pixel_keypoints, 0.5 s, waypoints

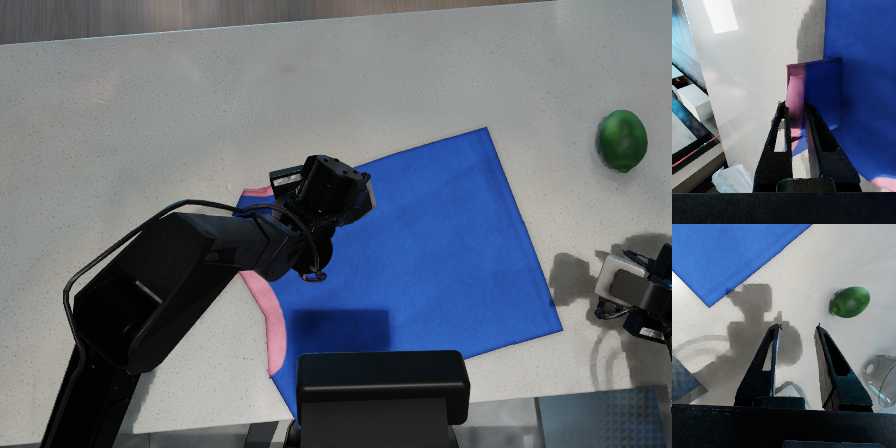R 345 54 855, -21 -32 92, 35 -91 -24, 29. L -62 -50 996, -14 -40 90, 21 88 42, 12. Camera 1014, 0 -25 -97

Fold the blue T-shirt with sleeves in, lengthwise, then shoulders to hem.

R855636500781599501801538499 L472528504463471497460452500
